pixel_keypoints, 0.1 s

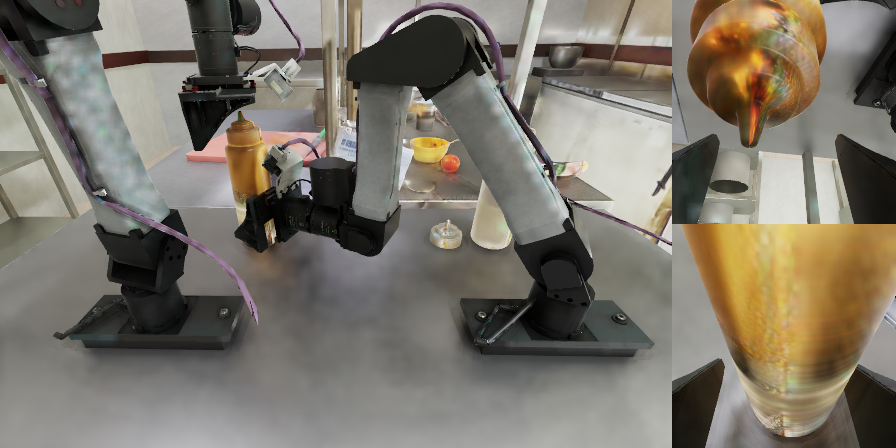R -154 -6 628, -88 -18 44, 47 -45 76, 87. L -211 -145 536, 1 87 49, 19 48 -86, 87. Camera 339, -2 -86 -50

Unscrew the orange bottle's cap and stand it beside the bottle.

R473514505402514510439478507 L373237501386374502390350506
